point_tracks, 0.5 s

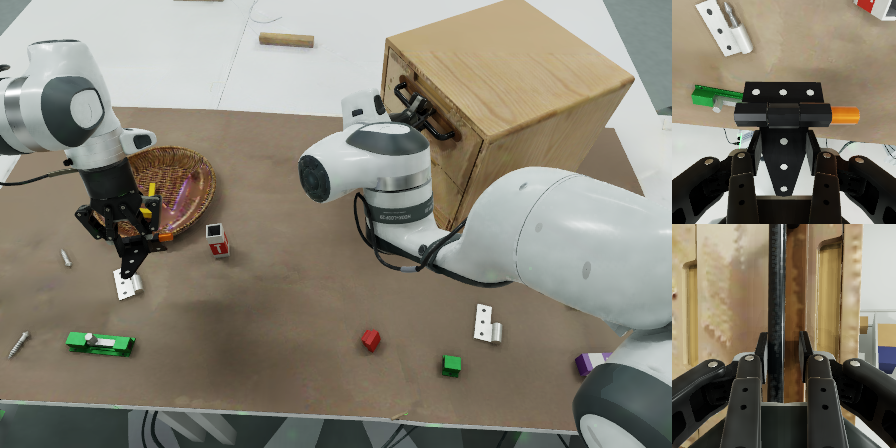R 171 -203 854, 59 -42 69, 30 -68 -67, 26. L -358 43 800, 9 86 50, 99 -14 7, 43. Camera 862, 0 -57 -82
0: (394.2, 134.9, 0.771)
1: (420.8, 127.3, 0.870)
2: (431.3, 106.9, 0.839)
10: (112.2, 187.4, 0.741)
11: (153.0, 245.7, 0.802)
12: (116.7, 250.9, 0.798)

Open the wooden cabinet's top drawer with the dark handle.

0: (385.9, 132.8, 0.783)
1: (411.0, 122.9, 0.882)
2: (421.0, 103.1, 0.851)
10: (112.2, 187.4, 0.740)
11: (150.1, 246.2, 0.802)
12: (119.8, 250.5, 0.798)
